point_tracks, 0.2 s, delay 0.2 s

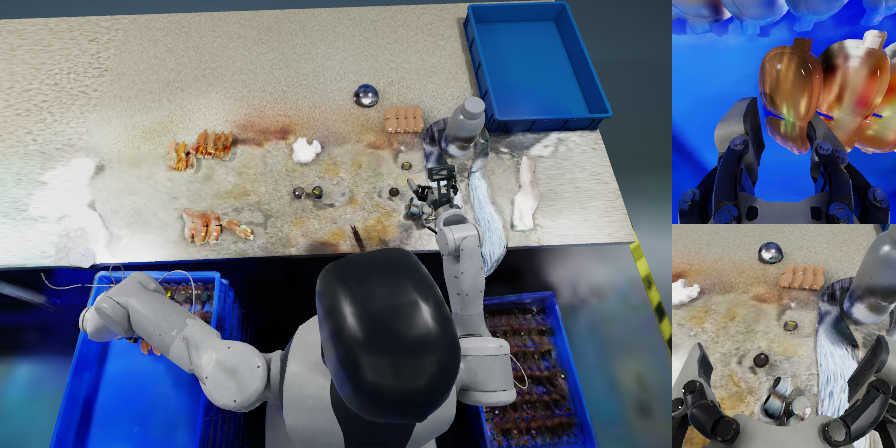R 277 -146 1154, -18 -77 62, 98 -16 9, 126. L -625 363 1269, 2 41 91, 100 -1 -1, 37. Camera 1202, -1 -41 -91
0: (442.8, 204.9, 1.080)
1: (405.1, 178.9, 1.147)
2: (452.0, 171.8, 1.161)
10: (127.3, 328.4, 1.159)
11: (154.6, 334.4, 1.268)
12: (137.3, 334.4, 1.269)

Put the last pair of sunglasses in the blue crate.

10: (117.0, 324.3, 1.104)
11: (146.1, 332.2, 1.211)
12: (128.6, 330.0, 1.215)
